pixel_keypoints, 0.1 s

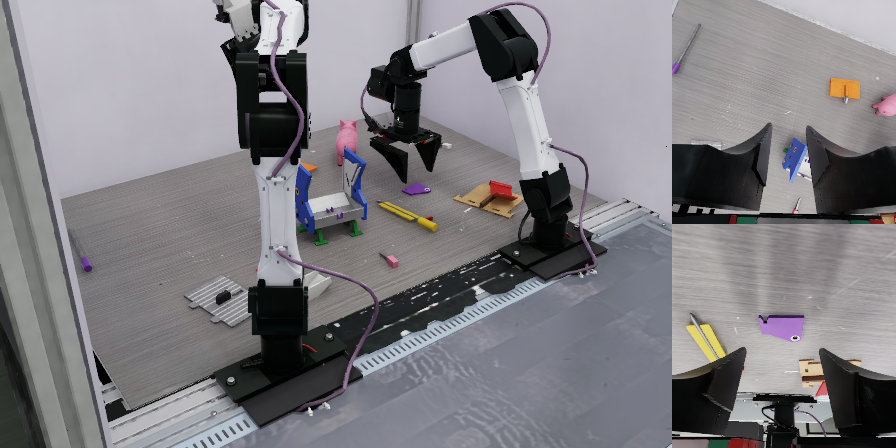R 179 -119 1595, 0 86 50, 74 -34 59, 80. L -162 -245 1302, -58 23 78, 61 -51 60, 38. Camera 745, 0 -86 -50

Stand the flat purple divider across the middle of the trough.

R582348500565431501592413499 L445258491423289493399309489
